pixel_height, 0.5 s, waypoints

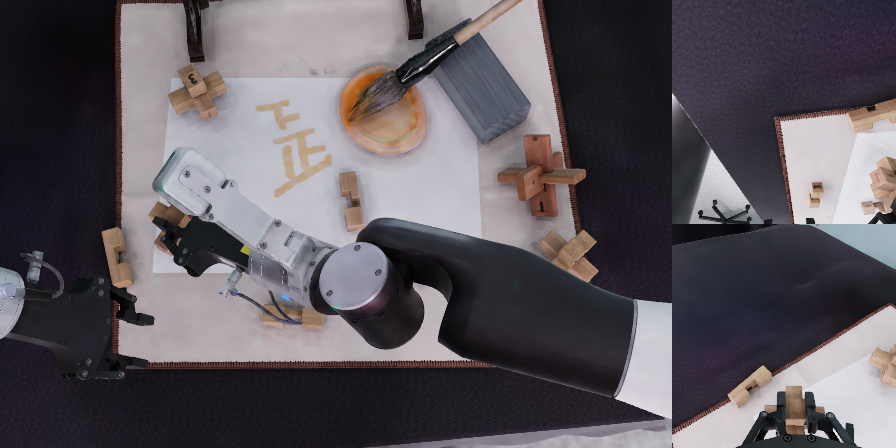R -178 772 261, -76 48 44, 50 0 86, 18. L -204 747 133, 54 84 -5, 8 1 100, 32. Camera 860, -2 95 31, 100 2 0

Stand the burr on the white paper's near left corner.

R175221076500499499482 L138343103501501501501
